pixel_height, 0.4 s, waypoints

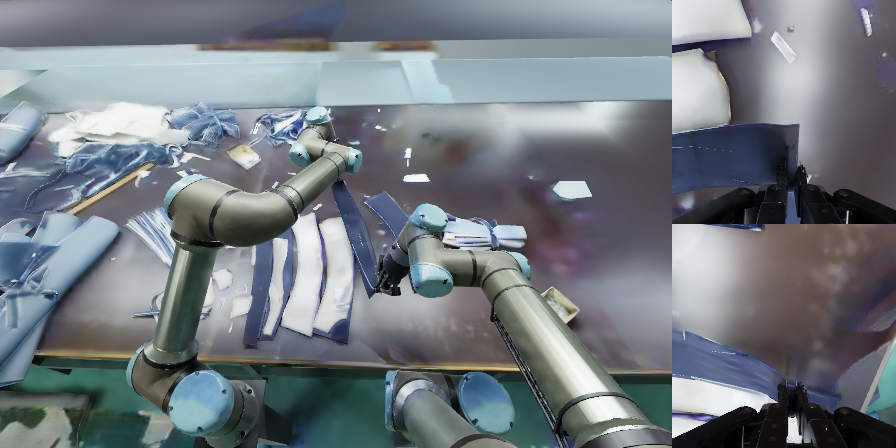R 119 757 391, -26 96 -4, 15 0 -99, 9. L 5 751 875, 24 96 13, -7 -11 99, 8. Camera 915, -1 76 65, 100 2 0

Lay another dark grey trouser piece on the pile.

R429276156501492500492 L368176157506492502492
